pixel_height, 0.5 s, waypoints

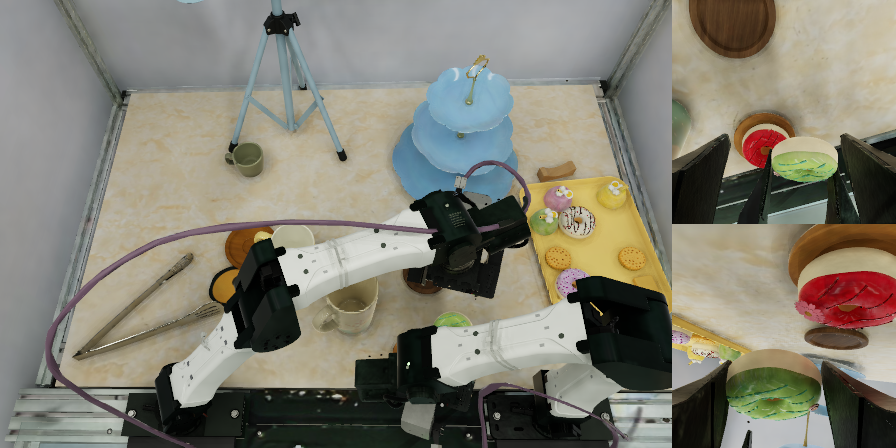R 155 901 277, 27 89 36, -93 14 34, 64. L 158 842 358, 18 94 30, 95 -8 -30, 82. Camera 979, -3 87 49, 100 4 0

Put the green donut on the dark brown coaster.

R444333098502496503497 L451285136500500501499
